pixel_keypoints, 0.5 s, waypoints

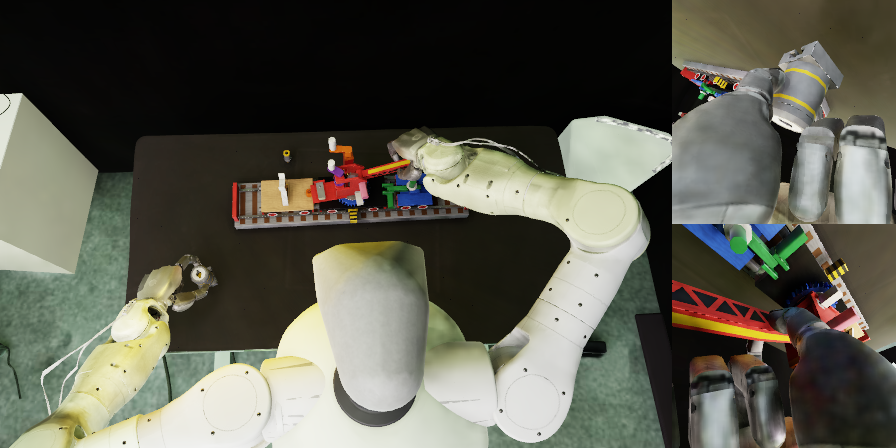R 149 -138 1224, -16 30 94, 14 95 -28, 13, tips -28 -86 195, -26 -105 196, -15 -76 99, 4 -80 92, 22 -87 79. L -323 129 1220, 49 5 87, -43 -85 29, 41, tips -37 80 196, -36 132 197, -12 79 97, 5 80 91, 24 86 80. Camera 1301, -1 -32 -95

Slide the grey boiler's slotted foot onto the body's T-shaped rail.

R577380500561408499563421501t500500500i500500500m500500500r500500500 L405524490437516488442544490t500499500i500499500m500500500
